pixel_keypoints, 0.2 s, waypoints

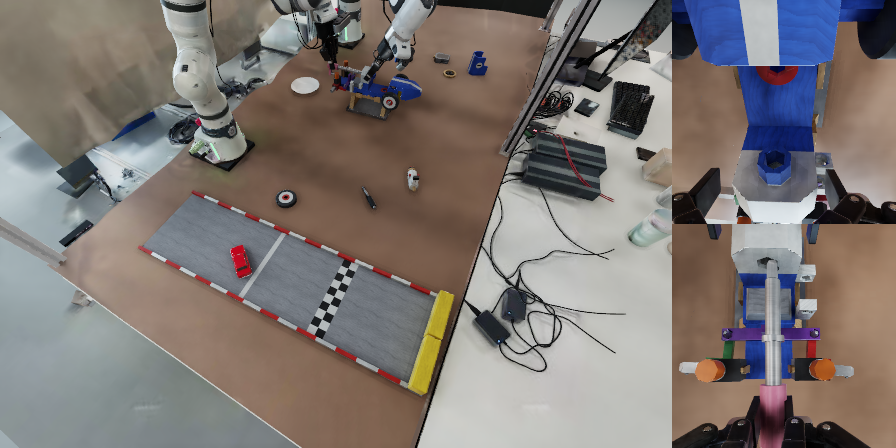R -11 -683 1299, 22 67 71, -40 73 -56, 22. L 141 -631 1272, -43 29 85, -41 78 -48, 87. Camera 869, -2 -56 -83

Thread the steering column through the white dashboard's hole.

R492217505499262500498266509 L547246507526290501536269508
